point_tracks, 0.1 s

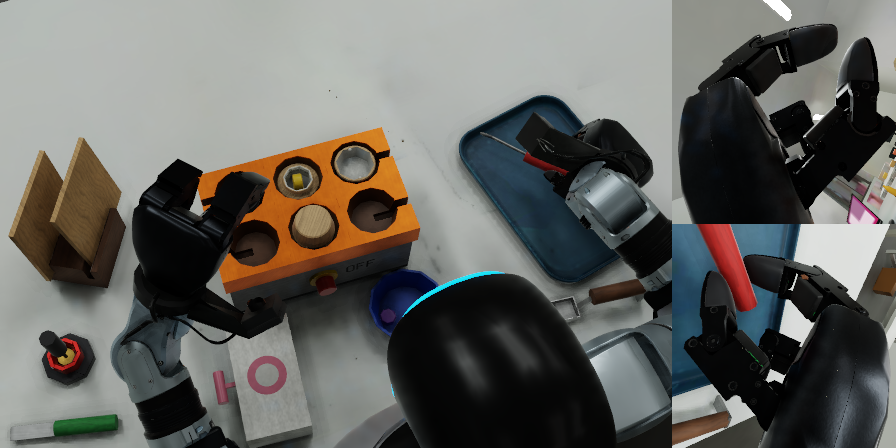R 273 -67 1026, -31 26 91, 50 -77 39, 16, tips 13 75 130, 13 95 129, -36 41 63. L -77 -40 777, 49 -73 48, -31 37 88, 11, tips 6 -79 127, 6 -93 127, -41 -45 60. Camera 950, 0 -43 -90
0: (618.8, 135.0, 0.916)
1: (552.2, 180.7, 1.019)
2: (564.0, 158.7, 1.033)
3: (0.013, 0.075, 0.130)
4: (0.013, 0.095, 0.129)
5: (-0.036, 0.041, 0.063)
10: (178.8, 279.4, 0.720)
11: (249.2, 187.7, 0.791)
12: (256.7, 174.1, 0.763)
13: (0.006, -0.079, 0.127)
14: (0.006, -0.093, 0.127)
15: (-0.041, -0.045, 0.060)

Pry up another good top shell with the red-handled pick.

0: (619.4, 134.0, 0.914)
1: (555.0, 174.2, 1.020)
2: (561.5, 162.0, 1.028)
4: (0.013, 0.095, 0.130)
10: (178.8, 279.4, 0.720)
11: (248.5, 189.0, 0.793)
12: (257.4, 172.7, 0.761)
13: (0.006, -0.080, 0.127)
14: (0.006, -0.092, 0.127)
